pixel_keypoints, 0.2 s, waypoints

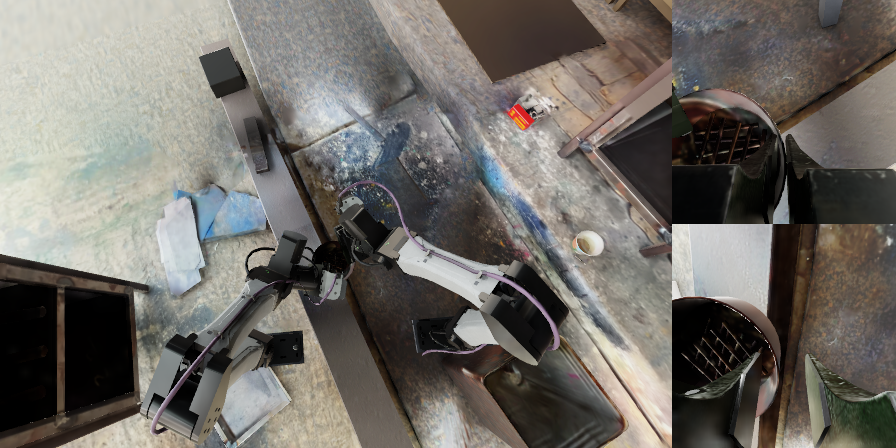R 40 66 861, -37 -6 93, 85 -42 32, 36. L -1 154 840, 83 21 52, -15 97 -17, 7. Camera 1271, -1 -31 -95

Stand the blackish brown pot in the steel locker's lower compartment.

R537546498506544497525528499 L460575497501589498501578495
